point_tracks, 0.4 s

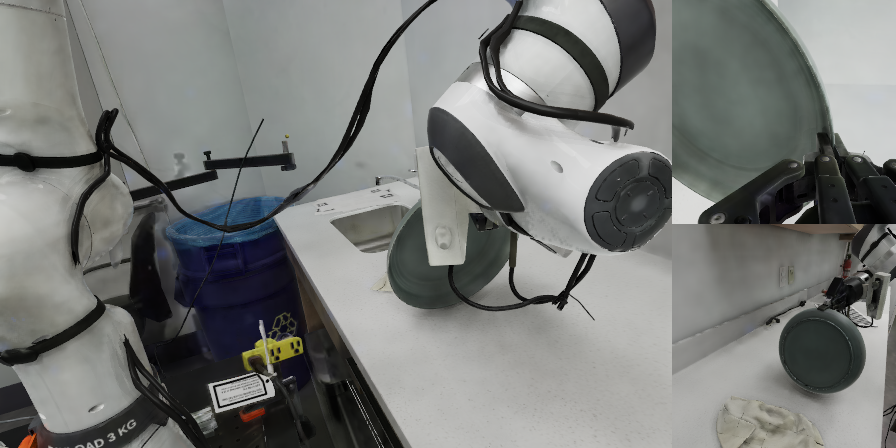R 192 -64 606, -2 -14 99, -16 -98 -14, 5. Camera 404, -16 -94 -31
0: (497.0, 185.2, 0.487)
1: (465.1, 189.6, 0.607)
2: (463.2, 173.1, 0.604)

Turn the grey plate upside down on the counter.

0: (514.0, 197.2, 0.486)
1: (478.0, 185.4, 0.604)
2: (477.1, 172.3, 0.598)
